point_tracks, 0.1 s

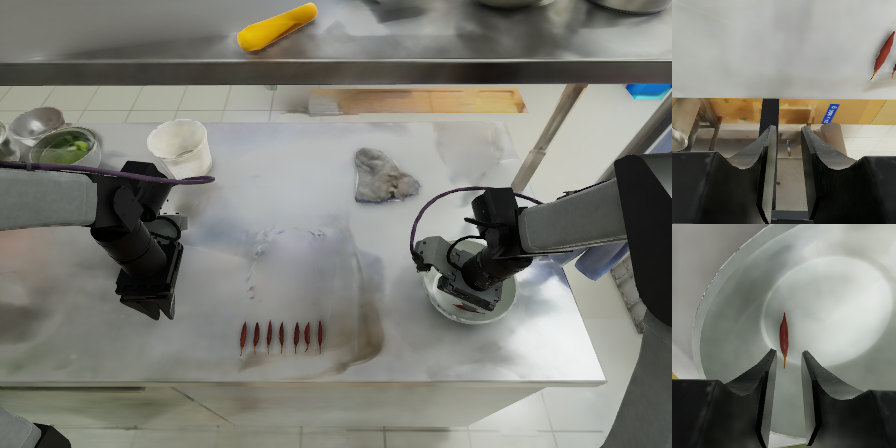R 251 143 705, -21 47 86, 34 -79 52, 20. L -285 142 617, 1 59 81, 100 -2 0, 20. Camera 700, -1 -58 -82
0: (507.2, 277.4, 0.602)
1: (467.1, 309.2, 0.694)
2: (470.4, 290.2, 0.715)
10: (130.6, 275.2, 0.520)
11: (175.6, 309.6, 0.617)
12: (151.1, 310.0, 0.617)

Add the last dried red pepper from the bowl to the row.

0: (506.9, 277.7, 0.602)
1: (466.3, 309.5, 0.694)
2: (469.5, 290.1, 0.715)
10: (130.6, 275.3, 0.520)
11: (175.9, 309.6, 0.617)
12: (150.9, 310.0, 0.617)
